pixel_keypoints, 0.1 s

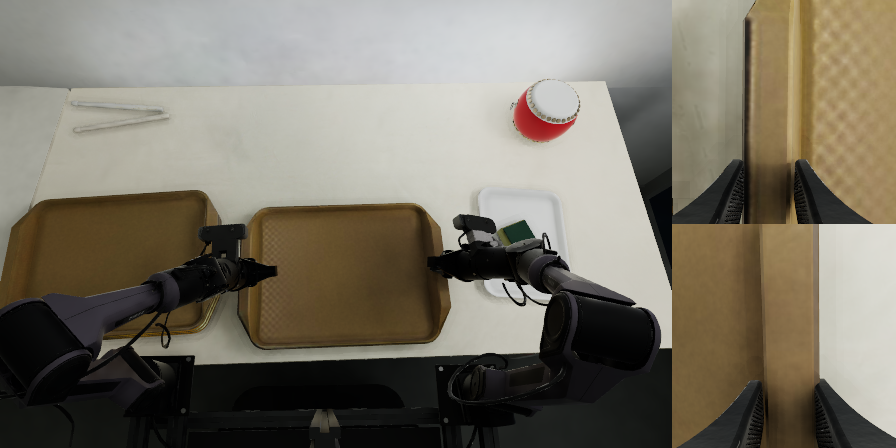R 222 87 916, -43 11 89, 90 12 42, 25. L -190 97 901, 7 5 100, 100 -7 -7, 27. Camera 942, 2 -36 -93

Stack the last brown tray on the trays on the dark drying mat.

R653550464606551475614553464 L387568460410562466400563464
